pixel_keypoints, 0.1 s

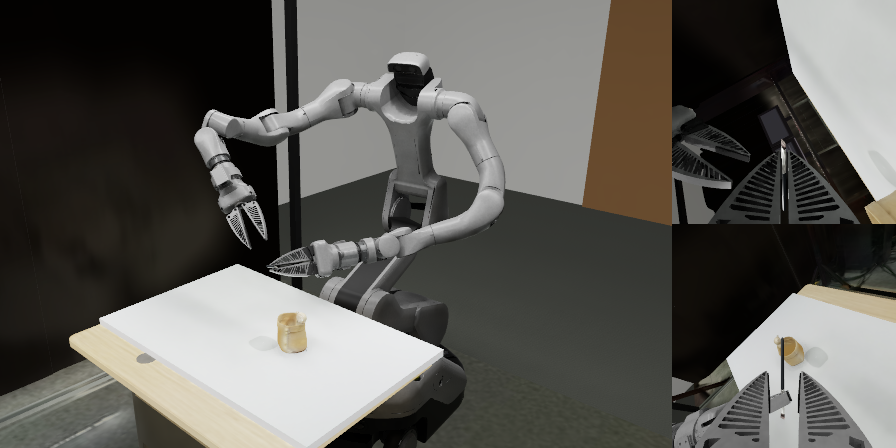R -215 40 1691, 44 82 -37, -87 49 3, 39. L -168 118 1725, -92 14 -36, 20 97 -11, 6. Base. Camera 847, 0 -94 -34

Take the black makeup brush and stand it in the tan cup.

R403469500431513500410531500 L479553499439568498438559498 B500500500
